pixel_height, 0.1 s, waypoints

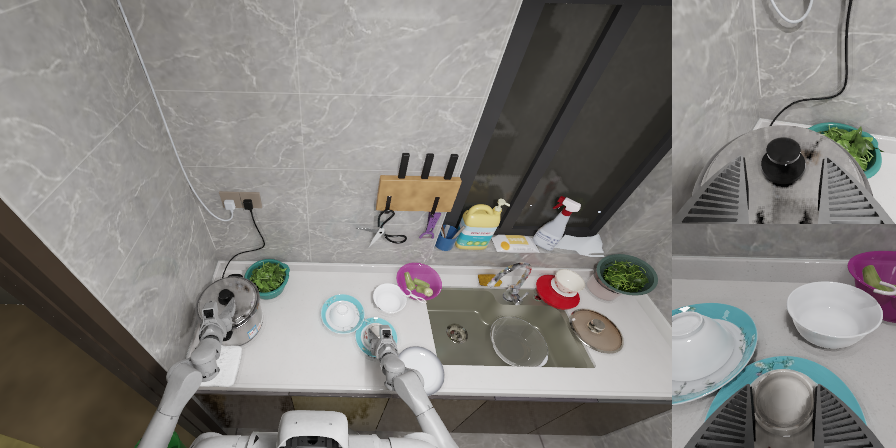R 204 1344 659, -3 64 76, 100 0 4, 60. L -427 1126 665, -17 47 87, 98 0 19, 73. Camera 1420, 1 71 70, 100 -2 0

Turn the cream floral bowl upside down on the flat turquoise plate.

R378331076500500499524 L223302289500500500501
